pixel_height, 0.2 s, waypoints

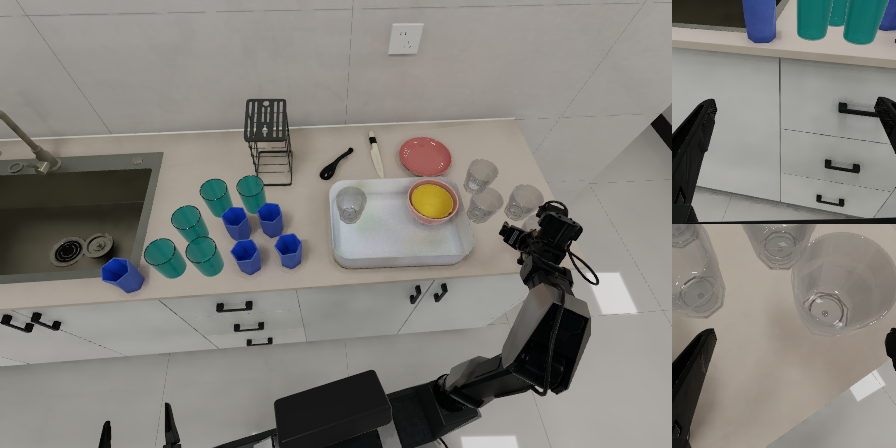R 503 752 436, 38 58 72, 88 0 -47, 105. L -367 782 28, -29 2 96, 96 -1 29, 106. Camera 869, 2 85 52, 100 -2 0

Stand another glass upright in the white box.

R537235117500505500501
